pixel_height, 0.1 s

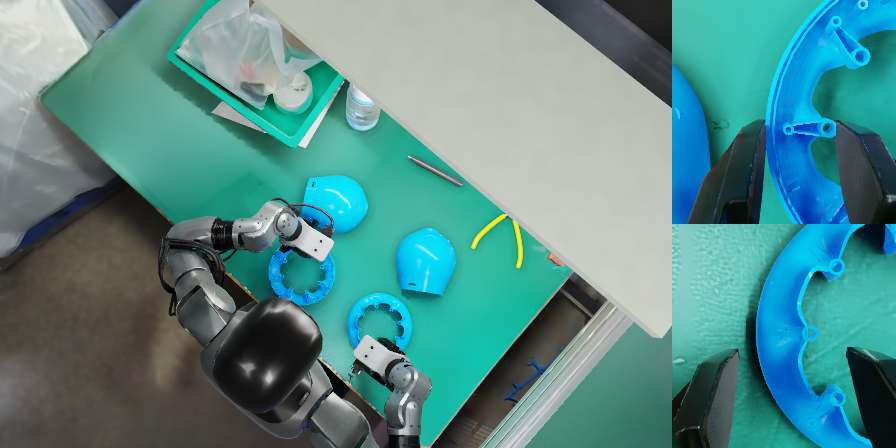R 78 1140 -110, -38 89 27, 60 1 80, 48. L -49 1131 110, 40 87 -28, -54 -2 -84, 29. Camera 1171, 0 99 14, 100 0 0

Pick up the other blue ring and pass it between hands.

R376351061510502512501 L317245077480492489471
